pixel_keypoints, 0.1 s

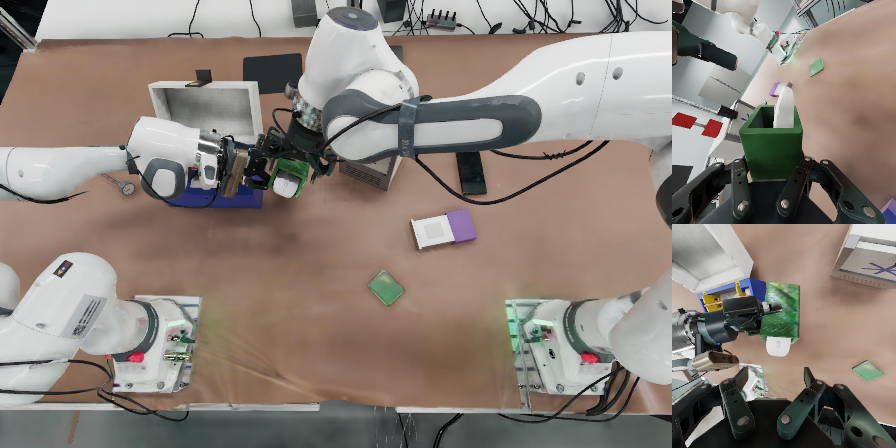R -95 -106 725, -34 50 80, 94 26 24, 85. L -123 -139 862, 87 15 46, -39 77 50, 65. Camera 933, -2 -31 -95

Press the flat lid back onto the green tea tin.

R492400475455449488503459484 L394405481439440469445417497
